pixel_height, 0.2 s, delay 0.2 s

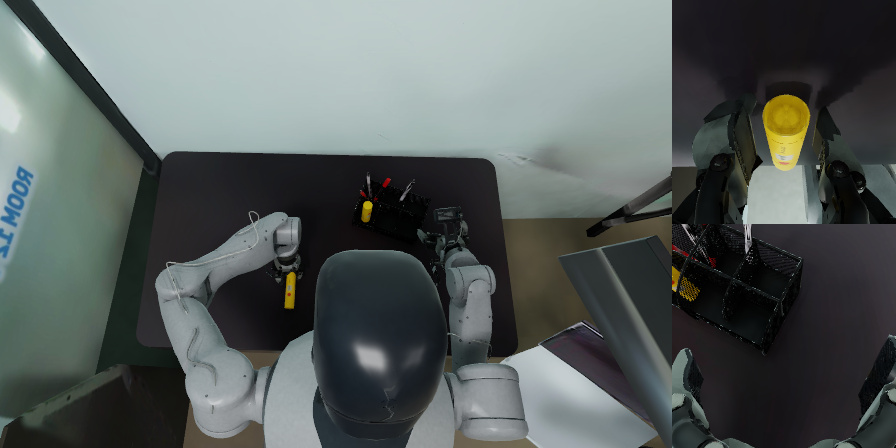R 295 1114 416, -10 59 80, 99 1 12, 121. L -153 1293 309, 0 95 -31, 100 -1 -1, 39. Camera 1310, -1 93 36, 100 1 0

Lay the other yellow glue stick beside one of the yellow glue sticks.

L291277024500500500499
